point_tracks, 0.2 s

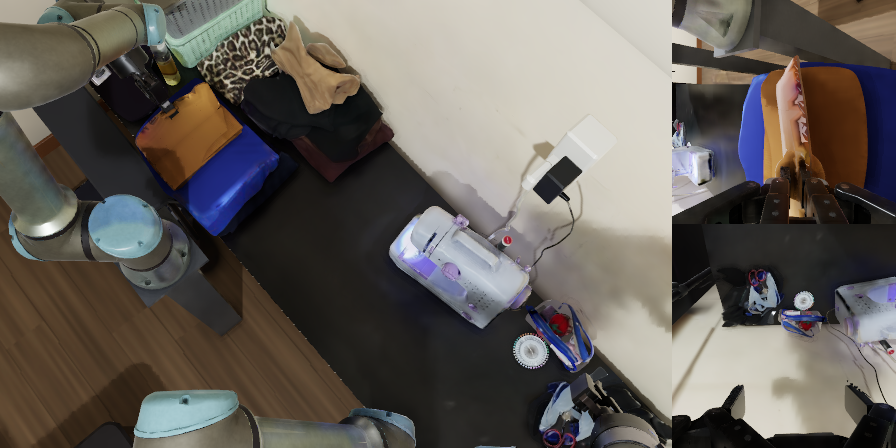R 383 254 838, 37 -4 93, -66 -71 24, 88. L -371 -253 1386, 51 70 51, -49 -25 84, 10. Camera 1397, 0 -31 -95
0: (624.8, 444.5, 0.726)
1: (650.8, 443.8, 0.825)
2: (589.6, 381.2, 0.850)
10: (133.9, 66.5, 1.325)
11: (168.3, 110.1, 1.399)
12: (171.8, 111.4, 1.374)

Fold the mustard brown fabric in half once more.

10: (134.0, 66.4, 1.325)
11: (169.0, 110.3, 1.394)
12: (171.4, 111.1, 1.378)
